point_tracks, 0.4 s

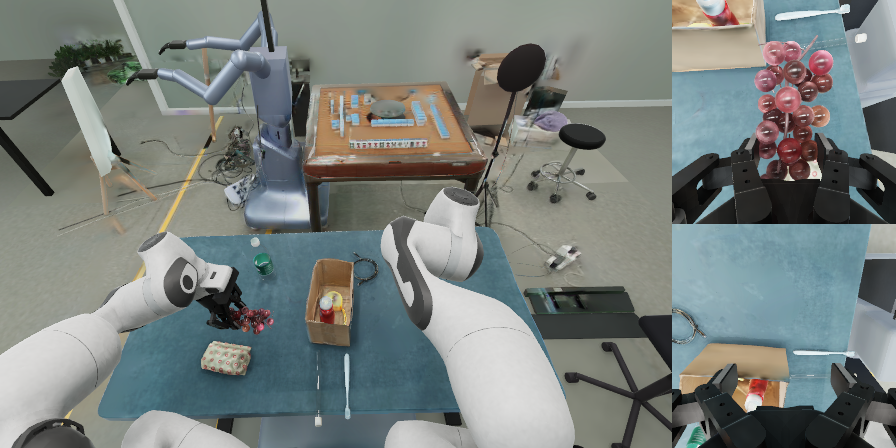R 189 169 878, -15 68 71, 2 72 -69, 85. L -273 257 939, 39 67 63, -13 72 -68, 47. Camera 1086, -3 -69 -72
0: (424.1, 261.0, 0.792)
1: (405.2, 272.4, 0.914)
2: (412.0, 306.8, 0.841)
10: (211.7, 292.8, 0.863)
11: (234.3, 327.1, 0.916)
12: (242.2, 305.3, 0.962)

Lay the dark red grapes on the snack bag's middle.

0: (425.8, 260.6, 0.791)
1: (407.0, 272.4, 0.913)
2: (414.2, 306.7, 0.840)
10: (193.5, 303.5, 0.886)
11: (217.9, 330.6, 0.952)
12: (221.7, 322.0, 0.970)
